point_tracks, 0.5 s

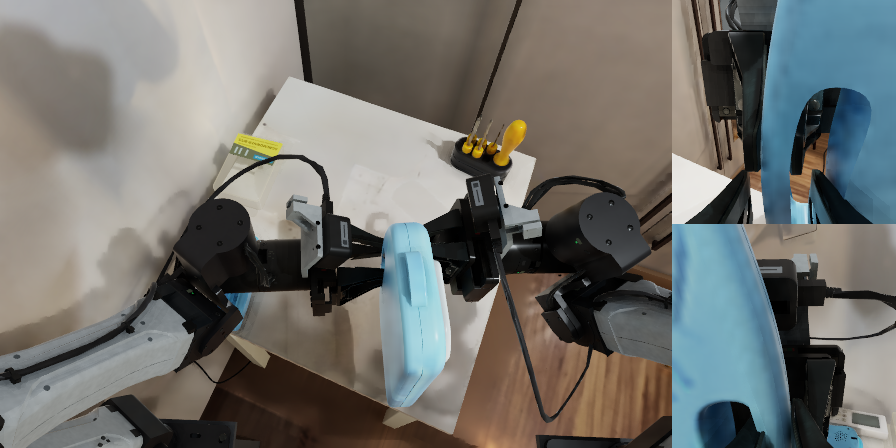R 64 25 494, -100 0 -9, -5 -89 45, 11. L 60 41 523, 100 -4 4, 5 89 -46, 30. Camera 709, -2 -43 -90
0: (508.0, 247.3, 0.505)
1: (399.0, 262.0, 0.487)
2: (395.9, 234.9, 0.501)
10: (281.7, 265.1, 0.518)
11: (392.9, 282.4, 0.511)
12: (388.3, 240.3, 0.534)

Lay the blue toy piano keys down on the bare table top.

0: (508.1, 247.3, 0.505)
1: (398.6, 257.2, 0.489)
2: (396.6, 239.7, 0.499)
10: (281.7, 265.0, 0.518)
11: (391.5, 269.0, 0.518)
12: (389.6, 252.3, 0.527)
